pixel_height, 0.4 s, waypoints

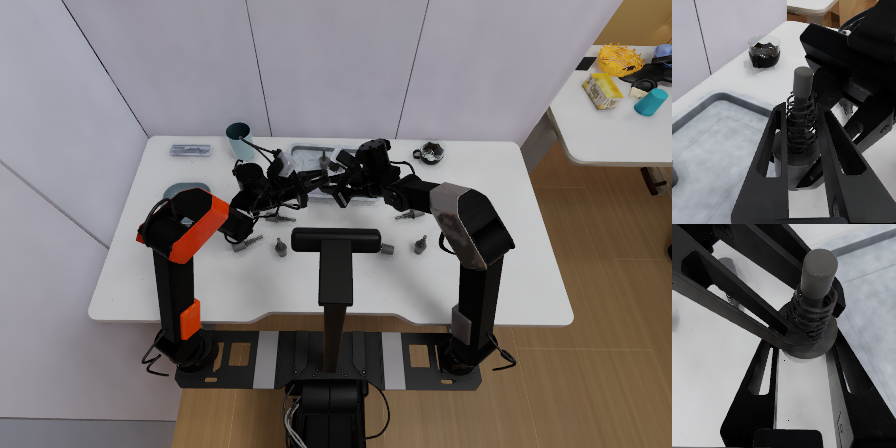R -16 734 531, -76 52 38, 44 0 90, 26. L -16 696 529, 91 4 41, 42 -3 -91, 17. Camera 873, 2 87 49, 100 -2 0

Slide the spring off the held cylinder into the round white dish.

R328182131499499499488 L320163232505500497486
